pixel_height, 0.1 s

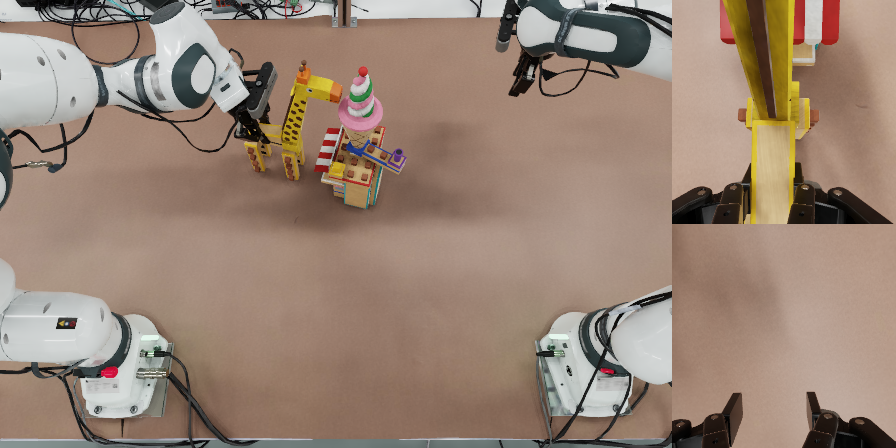R 418 834 669, -1 100 0, 29 0 96, 57. L -179 882 565, 34 94 -10, -27 -1 -96, 32. Camera 1038, -1 94 35, 100 1 0

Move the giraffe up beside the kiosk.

R517083204500500500499 L268135151500500499468
